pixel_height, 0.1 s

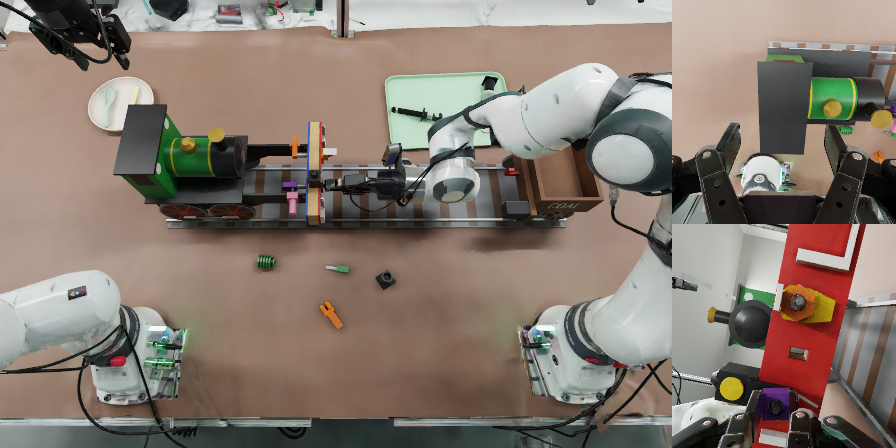R -21 888 435, -100 0 1, 0 97 23, 23. L -432 582 535, 0 100 0, 100 0 3, 70. Camera 1039, -1 94 35, 100 1 0

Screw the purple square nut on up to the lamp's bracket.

R330185150441501501477 L106066457500500500501
